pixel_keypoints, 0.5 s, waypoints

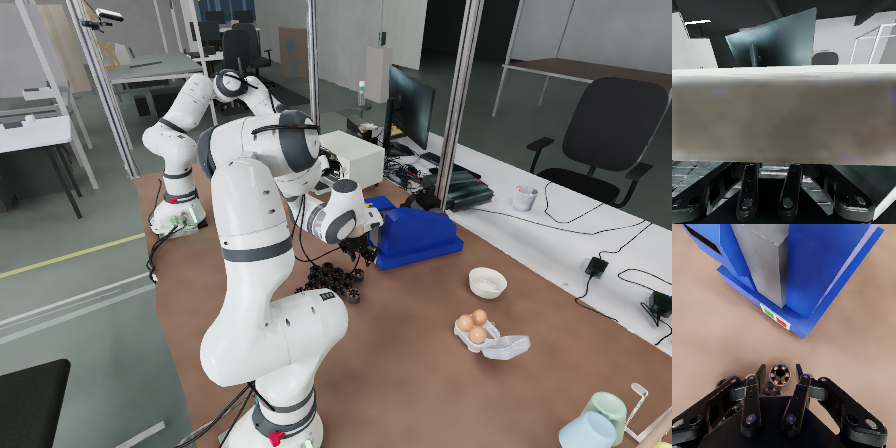R 86 128 1216, 19 65 74, 85 26 -45, 53. L 33 -282 1812, 71 -11 70, 68 40 -62, 42. Camera 853, 0 -83 -55

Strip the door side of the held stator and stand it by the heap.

R522493457513526456532531469 L479419471499420479495418466
